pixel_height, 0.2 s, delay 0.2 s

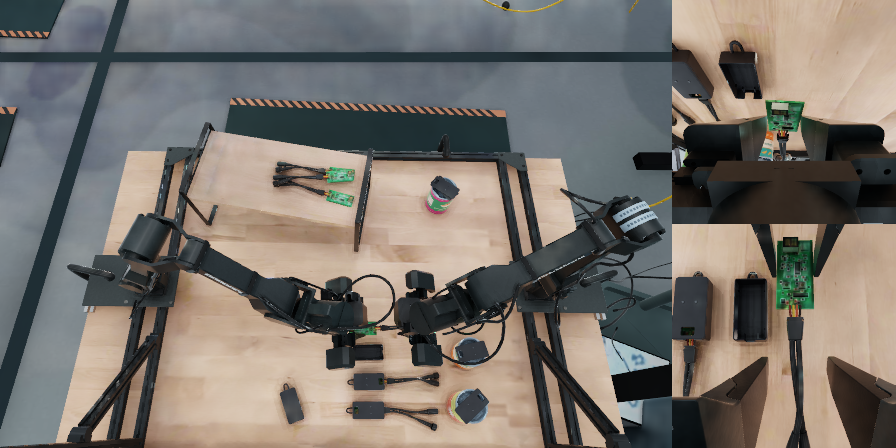R 150 921 193, -49 87 -1, -1 0 100, 33. L 62 957 194, 67 74 1, -2 1 100, 29. Camera 1027, 1 91 42, 100 -1 0

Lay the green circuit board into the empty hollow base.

R402324106500500500499 L366328069501500500471
